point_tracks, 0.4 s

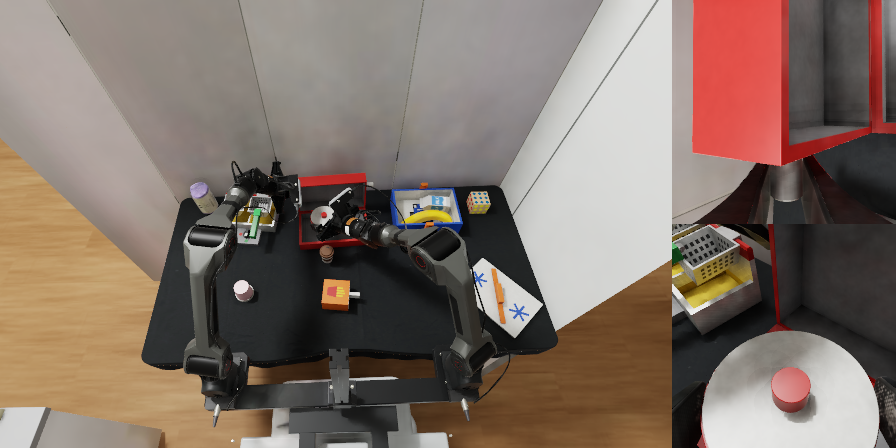R -36 -19 1138, -61 -20 77, 70 -58 41, 88. L -153 -111 1180, 36 2 93, 8 99 -6, 16. Camera 1042, -3 -55 -83
0: (348.8, 225.5, 1.045)
1: (312.5, 227.9, 1.116)
2: (336.7, 208.5, 1.160)
10: (270.5, 185.9, 1.068)
11: (290.3, 195.7, 1.179)
12: (289.4, 185.0, 1.181)

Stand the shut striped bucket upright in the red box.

0: (341.7, 221.8, 1.059)
1: (310.5, 221.1, 1.136)
2: (324.8, 208.3, 1.163)
10: (270.5, 185.8, 1.068)
11: (290.1, 193.3, 1.180)
12: (289.6, 187.3, 1.181)
